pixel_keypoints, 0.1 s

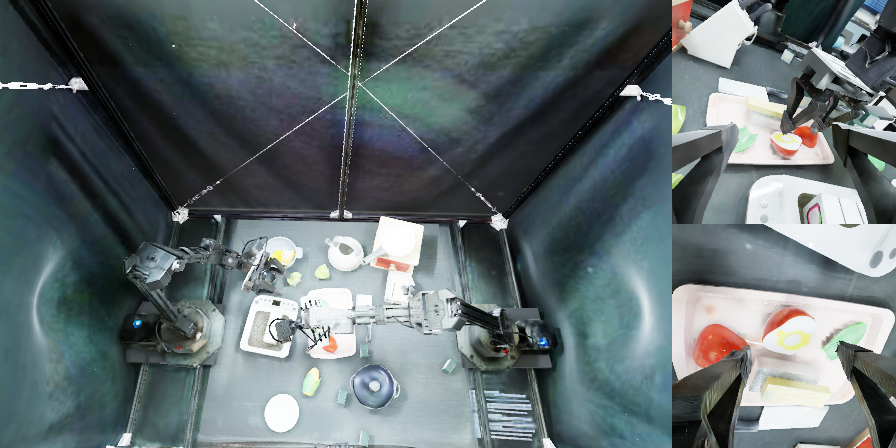R -59 309 1183, -6 32 95, -28 -92 29, 64. L -159 183 1156, 92 39 2, -23 57 -79, 65. Camera 1259, 3 -45 -89

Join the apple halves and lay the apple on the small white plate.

R482644520487669517479626519 L412566500443606497453574503
